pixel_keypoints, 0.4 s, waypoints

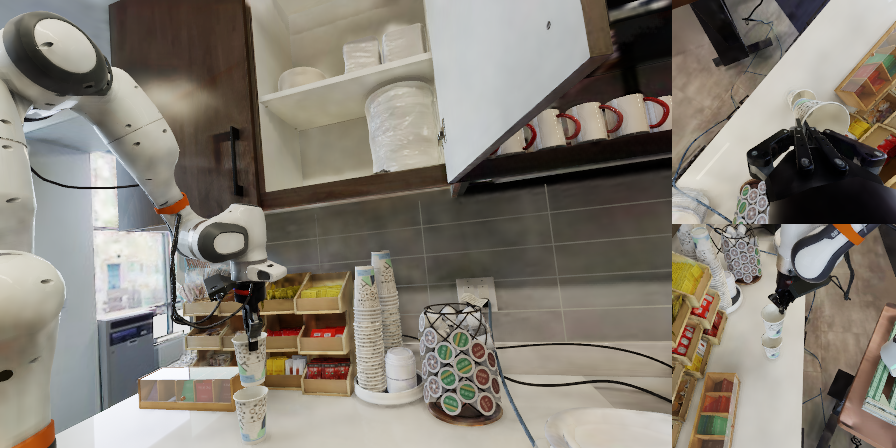R -205 298 810, 3 100 8, -43 -6 90, 6. Camera 461, -10 -99 8

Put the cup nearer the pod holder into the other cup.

R413613518417687510415680518
